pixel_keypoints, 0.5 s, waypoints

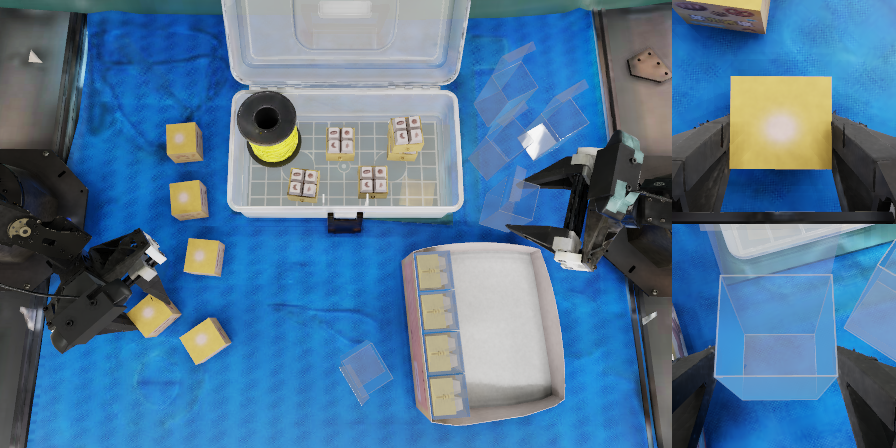R 257 -24 636, -72 -8 69, 30 -93 20, 56. L -258 118 636, 38 57 73, -73 67 -14, 39. Camera 678, 0 -20 -98

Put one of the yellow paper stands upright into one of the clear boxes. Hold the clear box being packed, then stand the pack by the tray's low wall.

R787483502682505504692443498 L244564501298648501326612500
